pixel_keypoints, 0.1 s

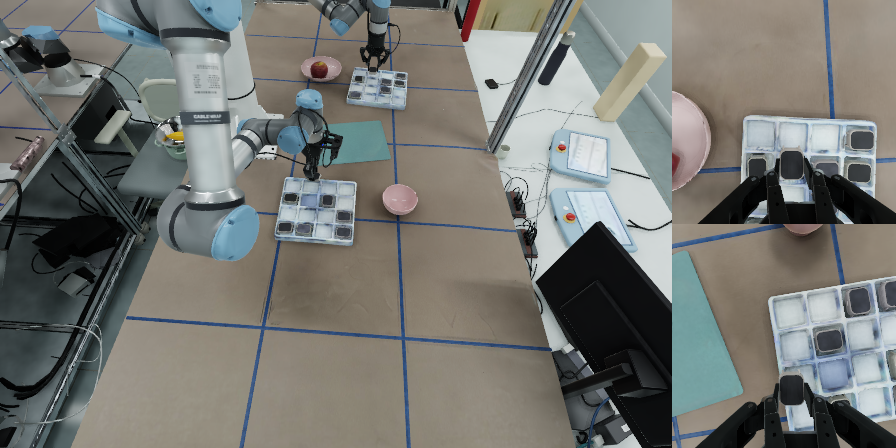R -81 -178 1260, -2 58 82, -23 79 -56, 39. L 174 -729 1650, -2 57 82, 99 11 -6, 39. Camera 995, 2 -57 -82

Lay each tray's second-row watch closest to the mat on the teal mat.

R486372517489408506485412525 L535244463535283466531282465
